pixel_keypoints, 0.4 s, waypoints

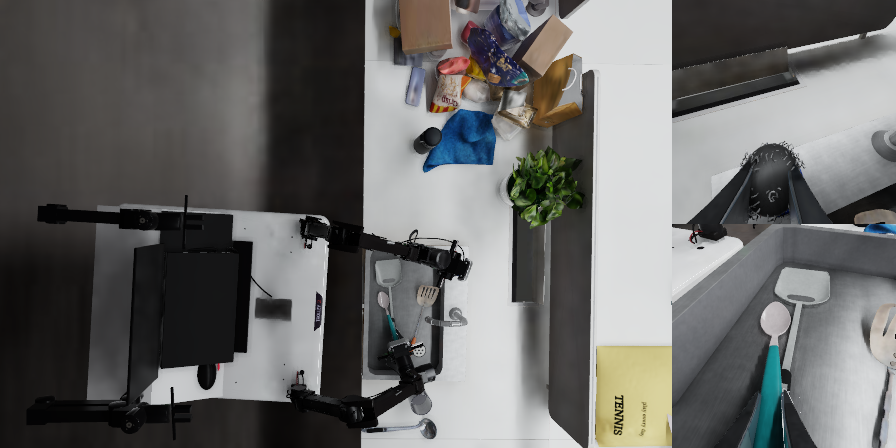R 209 391 1962, -27 -85 46, 95 -31 -1, 17. L 434 156 1852, 81 30 50, -35 94 1, 26. Camera 2000, 1 1 -100

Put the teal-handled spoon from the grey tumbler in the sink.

R567708502553663502558660502 L601554501624571502626564502
